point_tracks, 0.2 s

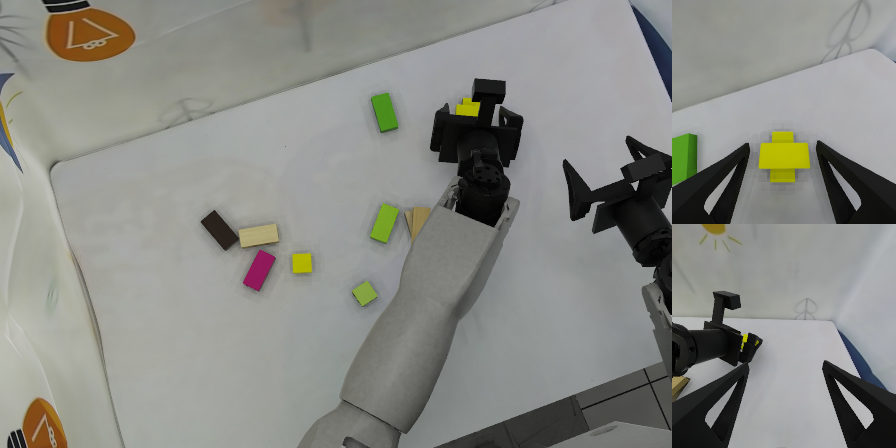R 357 -91 1138, -32 -79 52, 94 -35 5, 89. L 207 -168 1265, 7 -64 76, 100 9 -2, 79. Camera 1251, 0 -18 -98
0: (644.9, 227.0, 1.076)
1: (562.4, 170.5, 1.136)
2: (636.7, 142.8, 1.141)
10: (478.6, 158.7, 1.174)
11: (506.5, 115.0, 1.264)
12: (440.8, 109.4, 1.266)

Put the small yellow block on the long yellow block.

0: (644.9, 226.9, 1.076)
1: (562.4, 170.4, 1.136)
2: (636.6, 142.7, 1.141)
10: (478.4, 157.6, 1.169)
11: (507.0, 114.0, 1.260)
12: (440.2, 108.2, 1.262)
